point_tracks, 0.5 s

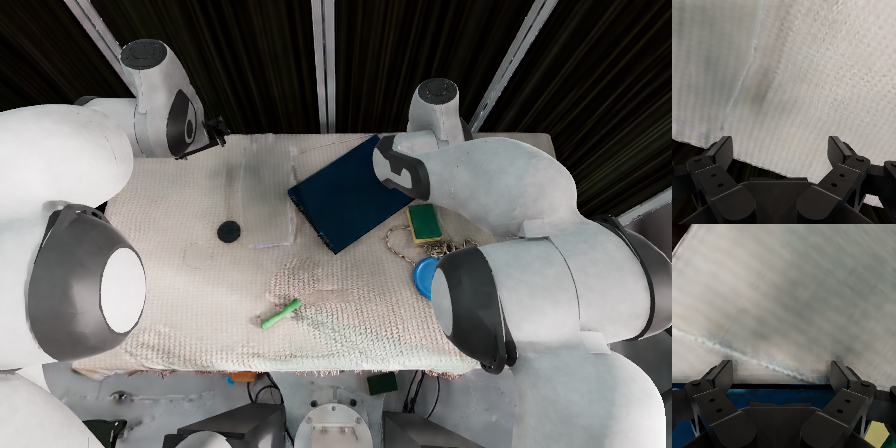R 215 -136 977, 10 31 94, 60 74 -31, 85. L -316 -178 888, -6 26 96, -91 38 -16, 85. Camera 869, 0 -37 -93
0: (423.5, 148.9, 0.863)
1: (404.9, 158.3, 0.993)
2: (431.6, 186.2, 0.960)
10: (187.0, 123.1, 0.773)
11: (181.7, 157.0, 0.880)
12: (224.3, 141.5, 0.897)

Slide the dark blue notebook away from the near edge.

0: (413.8, 152.3, 0.864)
1: (397.2, 160.0, 0.994)
2: (422.5, 188.9, 0.962)
